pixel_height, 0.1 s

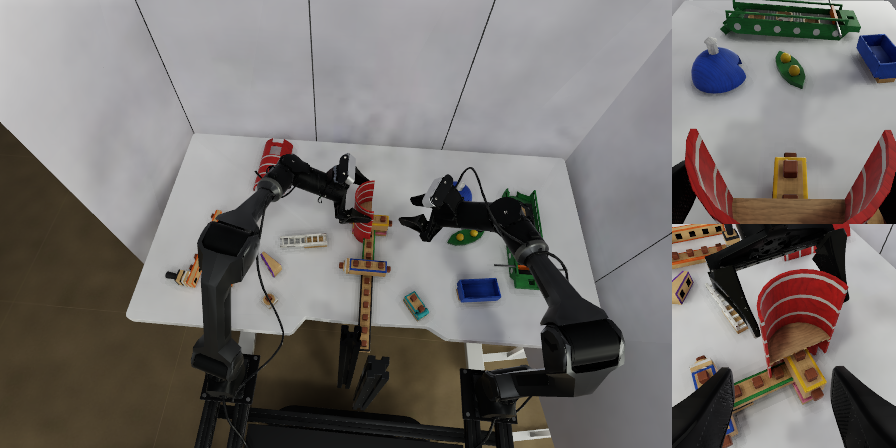R 174 777 474, -71 57 41, 50 0 87, 54. L 82 848 547, 87 49 -6, -7 1 -100, 99. Camera 993, 1 87 49, 100 -1 0

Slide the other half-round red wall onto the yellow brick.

R410211217500500500501 L344200151485482518501
